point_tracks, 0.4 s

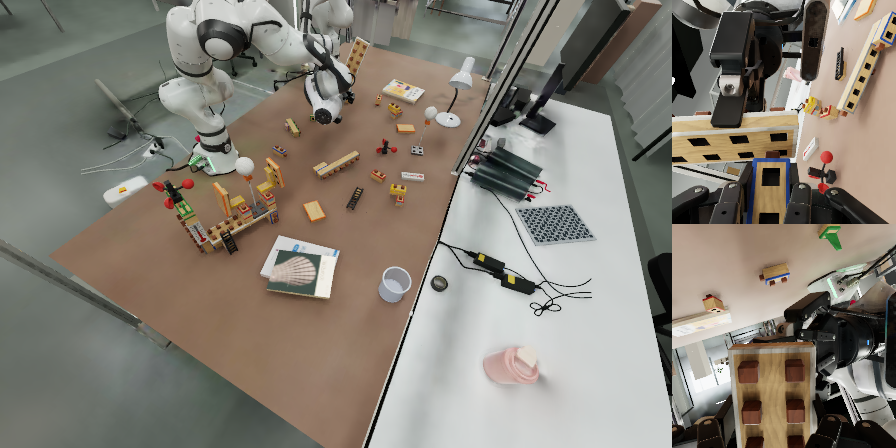R 37 -644 1258, 23 -67 70, -90 -42 -11, 64. L 38 -643 1305, 47 77 -43, -37 61 70, 32. Camera 860, 6 -60 -80
0: (338.0, 96.0, 1.174)
1: (351.8, 91.7, 1.263)
2: (335.8, 83.1, 1.254)
10: (332.3, 79.2, 1.356)
11: (341.6, 97.5, 1.323)
12: (345.8, 87.4, 1.287)

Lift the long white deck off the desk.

0: (337.6, 94.2, 1.184)
1: (347.0, 87.6, 1.271)
2: (338.7, 83.3, 1.265)
10: (331.2, 79.1, 1.343)
11: (341.2, 94.1, 1.295)
12: (343.1, 90.1, 1.283)
